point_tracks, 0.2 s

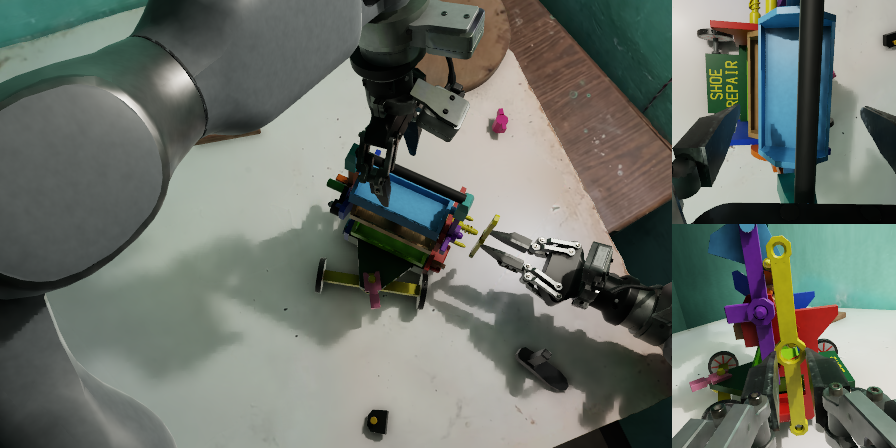R 211 24 843, -90 -41 15, 44 -84 30, 22. L 76 -57 741, 15 58 80, -43 77 -48, 84. Camera 922, 0 -33 -94
0: (574.7, 279.1, 0.824)
1: (484.9, 254.6, 0.836)
2: (496.1, 228.5, 0.849)
10: (390.9, 102.5, 0.646)
11: (382.0, 209.2, 0.717)
12: (415.1, 146.2, 0.766)

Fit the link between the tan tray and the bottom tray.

0: (575.7, 278.2, 0.823)
1: (488.7, 246.6, 0.838)
2: (494.1, 234.1, 0.844)
10: (390.8, 102.6, 0.646)
11: (381.7, 209.4, 0.717)
12: (414.9, 146.1, 0.766)
